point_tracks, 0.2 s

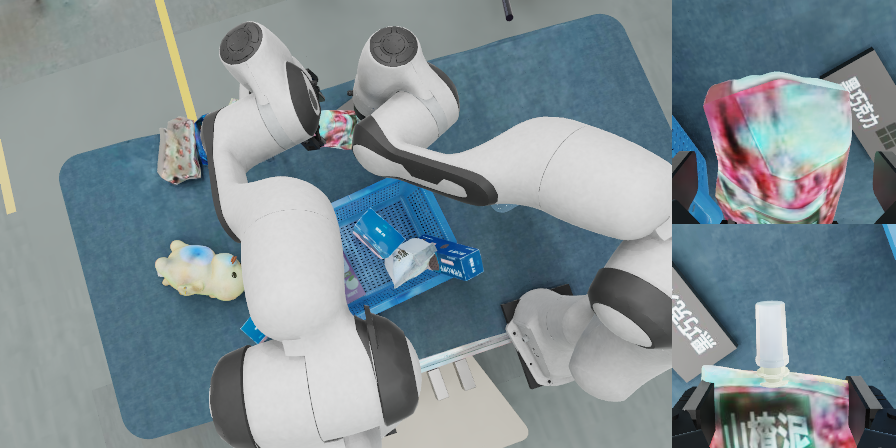R 64 -204 1000, -6 16 99, 0 99 -16, 59. L -32 -210 962, 31 12 94, -3 -99 14, 85. Camera 1158, 0 -14 -99
0: (374.0, 104.6, 0.881)
1: (366.1, 109.9, 1.006)
2: (366.6, 145.6, 0.993)
10: (297.7, 98.8, 0.848)
11: (319.5, 96.4, 0.969)
12: (321.1, 145.8, 0.954)

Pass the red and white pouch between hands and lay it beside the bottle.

0: (390.1, 100.9, 0.883)
1: (380.7, 115.0, 1.004)
2: (380.4, 132.5, 0.999)
10: (292.4, 89.9, 0.808)
11: (315.8, 88.4, 0.928)
12: (317.7, 139.9, 0.913)
